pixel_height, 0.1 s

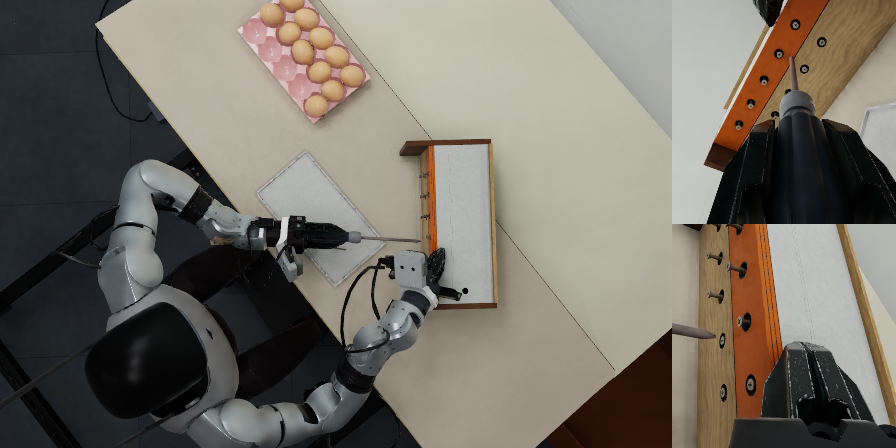R 183 1091 -11, 47 49 73, 81 -57 -13, 0. L 6 1130 19, 100 2 -5, -4 86 -51, 26. Camera 1221, 0 100 4, 100 0 0

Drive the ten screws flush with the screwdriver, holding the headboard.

R436256114497500506500 L340234101434498500474
